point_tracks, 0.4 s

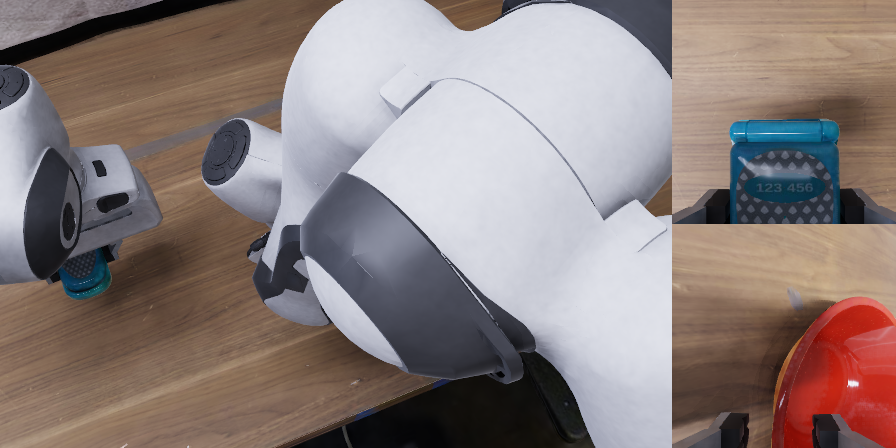R 36 20 978, 50 31 80, 80 -52 -30, 36. L -285 42 879, 0 54 84, 91 -35 22, 52. Camera 883, 0 -55 -84
0: (314.1, 208.1, 0.881)
1: (347.0, 251.6, 0.986)
2: (383.4, 228.4, 0.970)
10: (47.4, 200.7, 0.779)
11: (112.1, 250.4, 0.887)
12: (48.7, 273.6, 0.871)

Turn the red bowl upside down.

0: (315.0, 209.4, 0.882)
1: (347.0, 253.3, 0.987)
2: (384.0, 230.0, 0.971)
10: (48.3, 200.6, 0.779)
11: (110.5, 251.2, 0.887)
12: (51.6, 272.7, 0.872)
